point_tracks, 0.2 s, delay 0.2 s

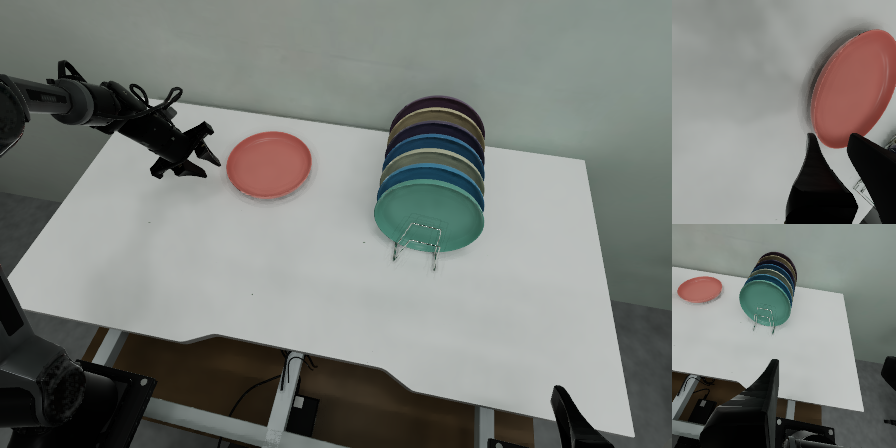R 251 156 303, 8 -40 91, 100 -2 -9, 100. L -266 -120 732, 40 28 87, 79 -59 -17, 32. Camera 661, 0 -51 -86
0: (778.2, 596.9, 0.193)
1: (555.1, 404.1, 0.308)
2: (704.7, 408.0, 0.297)
10: (159.6, 137.5, 0.627)
11: (217.0, 158.3, 0.728)
12: (198.8, 173.6, 0.737)

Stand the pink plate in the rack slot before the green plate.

10: (170.3, 142.9, 0.653)
11: (224.3, 162.8, 0.753)
12: (207.1, 177.2, 0.762)
